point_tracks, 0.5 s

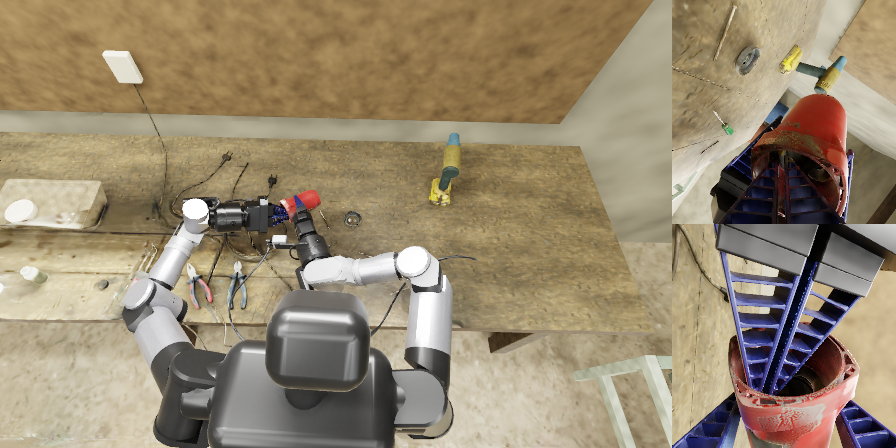R -122 -59 1131, -38 -70 61, -7 -63 -77, 64. L -138 -33 1128, 91 -9 40, 9 -90 -42, 7. Camera 1130, 1 -49 -87
0: (309.7, 232.3, 1.058)
1: (299.0, 213.9, 1.163)
2: (294.8, 195.7, 1.098)
10: (253.3, 216.7, 1.080)
11: (292.1, 209.5, 1.122)
12: (291.7, 217.4, 1.134)

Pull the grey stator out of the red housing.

0: (311.5, 229.9, 1.056)
1: (300.7, 206.6, 1.146)
2: (298.6, 197.2, 1.112)
10: (251.2, 220.7, 1.083)
11: (290.0, 215.6, 1.127)
12: (289.6, 221.4, 1.135)
